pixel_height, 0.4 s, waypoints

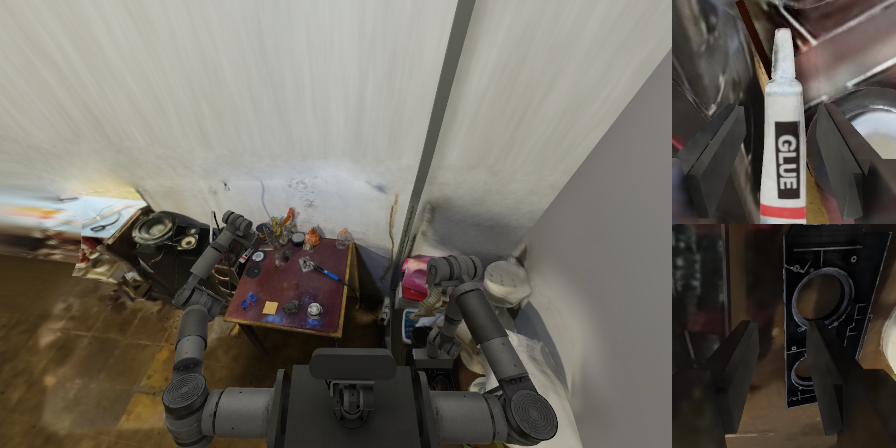R 379 1339 316, 17 97 -16, 98 -18 -5, 21. L -435 1086 808, -1 96 27, 88 14 -46, 33. Camera 1470, -2 76 65, 100 2 0

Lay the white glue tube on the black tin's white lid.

R432371131500500500501 L253246364499500498495
